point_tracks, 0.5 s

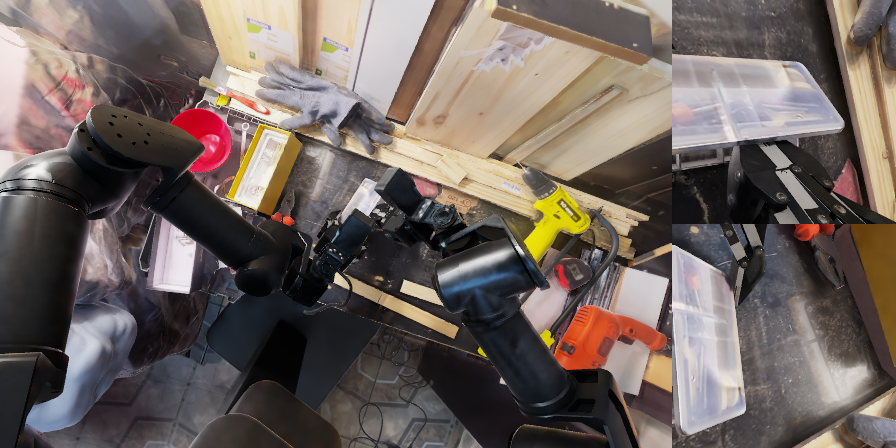R 86 -21 661, -49 -17 85, 59 -78 19, 0. L 37 4 706, 36 -47 81, 80 60 0, 71. Camera 718, 1 -1 -100
0: (416.2, 223.7, 0.558)
1: (373.5, 217.9, 0.659)
2: (378.8, 210.7, 0.663)
10: (333.1, 254.7, 0.609)
11: (368.1, 237.9, 0.705)
12: (336.2, 213.8, 0.706)

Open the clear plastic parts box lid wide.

0: (409.7, 207.7, 0.540)
1: (366.4, 203.9, 0.640)
2: (371.9, 196.5, 0.643)
10: (332.9, 254.6, 0.609)
11: (367.6, 237.5, 0.705)
12: (336.5, 214.0, 0.706)
